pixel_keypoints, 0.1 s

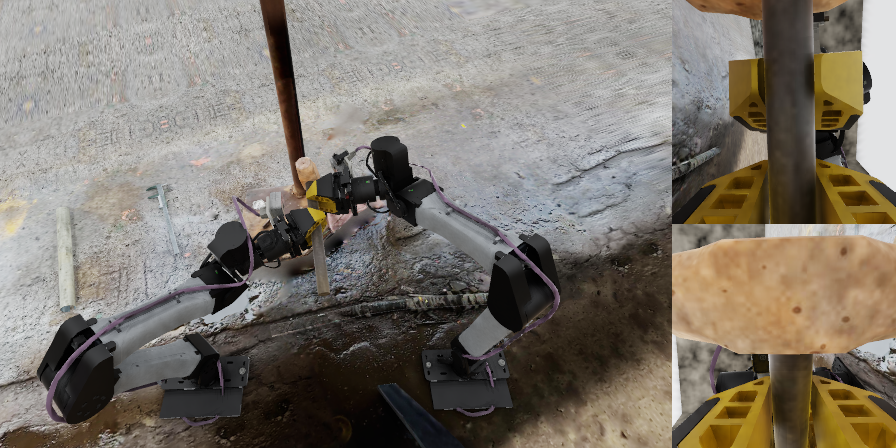R -49 -56 769, -98 15 14, 19 44 88, 23. L -33 -8 743, 87 -46 19, -5 -47 -88, 23. Camera 916, -1 -56 -83

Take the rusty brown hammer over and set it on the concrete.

R533447497476457508478464483 L432532497484488512485495484
